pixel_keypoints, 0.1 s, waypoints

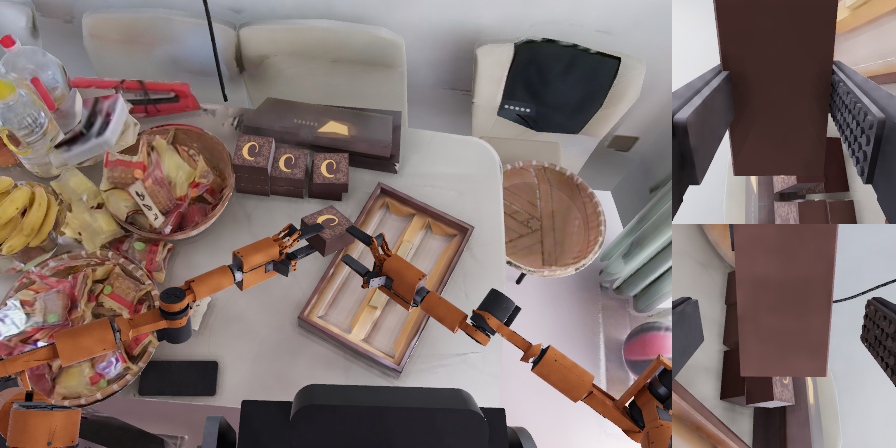R 22 39 1293, -73 -51 45, 12 -75 -65, 73. L -42 28 1295, 77 -33 54, -13 76 64, 42. Camera 1364, 2 -45 -89

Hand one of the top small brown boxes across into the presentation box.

R554574501507552501512503502 L432552500479536499482505502
